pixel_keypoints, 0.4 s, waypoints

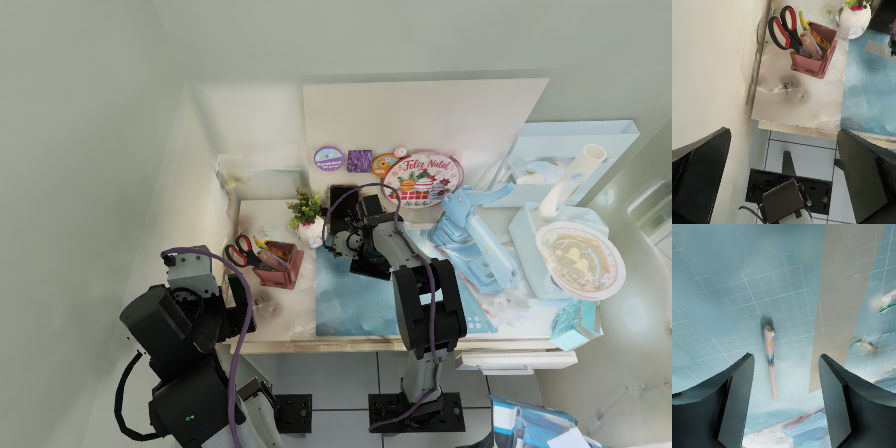R 125 115 1026, -4 41 91, 22 -89 41, 52. L -204 136 662, -12 -41 90, 99 -14 6, 87. Camera 985, -2 -51 -86

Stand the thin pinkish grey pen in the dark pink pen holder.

R556545502549592497553550502 L368693500412611500350626501
